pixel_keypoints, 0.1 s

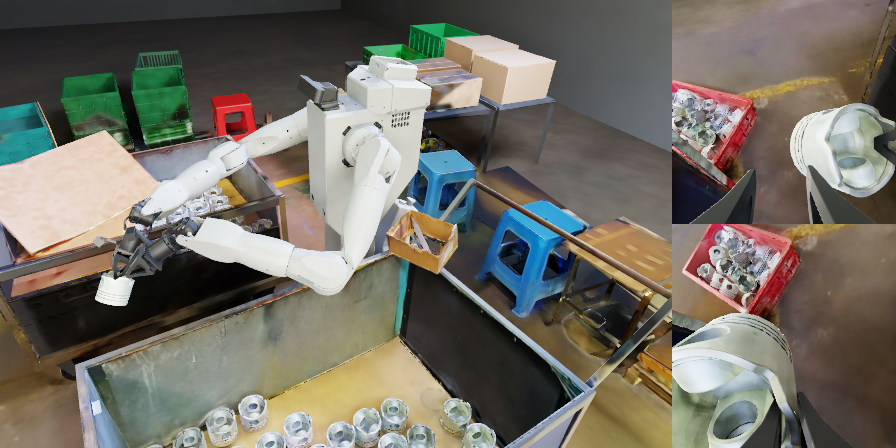R -706 167 1418, -36 93 -9, -49 -10 87, 10. L -608 139 1298, -82 57 1, -30 -44 85, 32. Base. Camera 1428, 0 -83 -56

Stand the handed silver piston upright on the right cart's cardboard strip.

R297523506283576509282574503 L334549489299573486297584490 B500500500
